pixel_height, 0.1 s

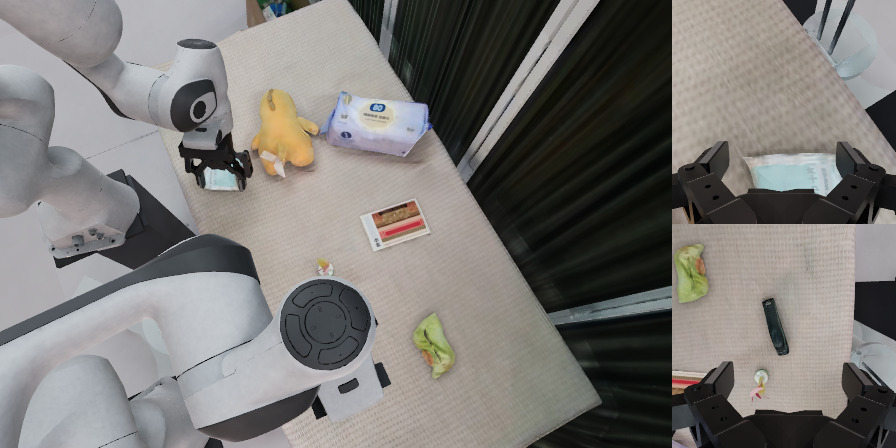R -14 669 32, -2 100 1, -91 -1 -40, 85. L -263 941 392, -4 88 -47, -100 0 9, 85. Camera 968, 0 95 30, 100 0 0

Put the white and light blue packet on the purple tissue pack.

L221186027500500500500
